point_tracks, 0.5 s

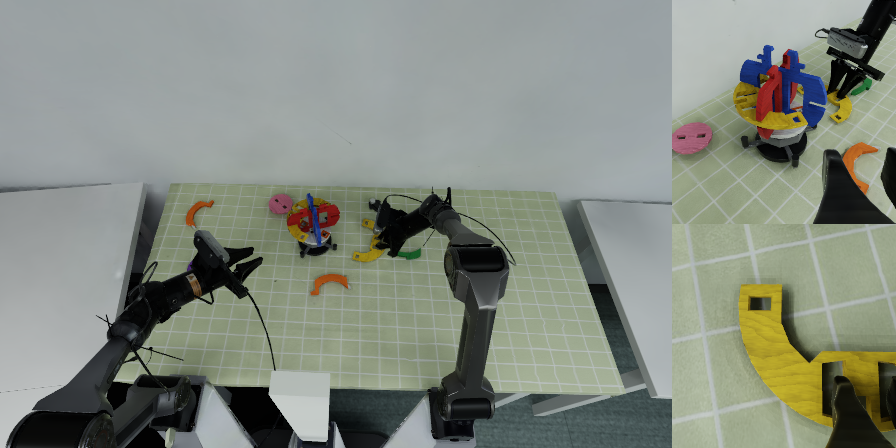R 130 49 1084, -50 37 78, 26 -80 54, 23. L -182 72 826, 69 -32 65, 67 63 -39, 26. Camera 944, 2 -55 -83
0: (408.5, 225.7, 0.990)
1: (380.0, 247.3, 1.072)
2: (382.9, 235.1, 1.095)
10: (202.1, 280.1, 0.749)
11: (258.8, 264.2, 0.817)
12: (246.6, 250.0, 0.835)

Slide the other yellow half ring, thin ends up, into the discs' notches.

0: (407.0, 226.5, 0.990)
1: (378.2, 247.8, 1.073)
2: (381.3, 235.4, 1.096)
10: (202.1, 280.0, 0.749)
11: (258.7, 264.0, 0.817)
12: (246.7, 250.1, 0.835)
